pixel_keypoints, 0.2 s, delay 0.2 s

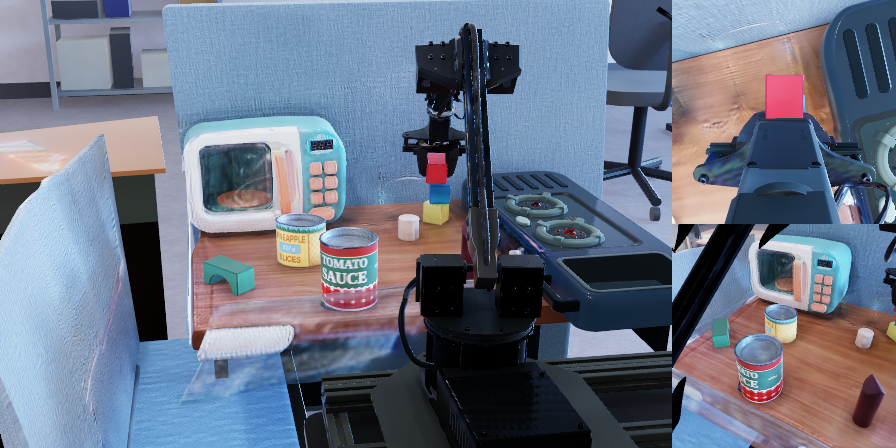R 146 -85 1249, 2 76 64, 100 3 -7, 29. Camera 442, -1 -94 -35

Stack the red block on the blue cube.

R607303498589408500616409500
